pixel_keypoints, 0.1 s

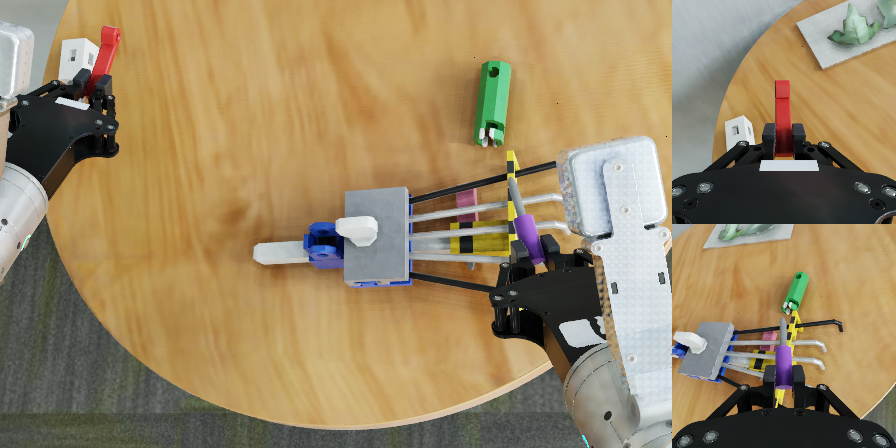R 132 23 641, -12 -46 88, 98 -18 4, 12. L -200 -110 798, 23 -64 73, 96 25 -8, 11. Camera 715, -29 -29 -91

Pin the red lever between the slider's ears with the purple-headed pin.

R712778510635606504664601506 L182432489269307491246294488
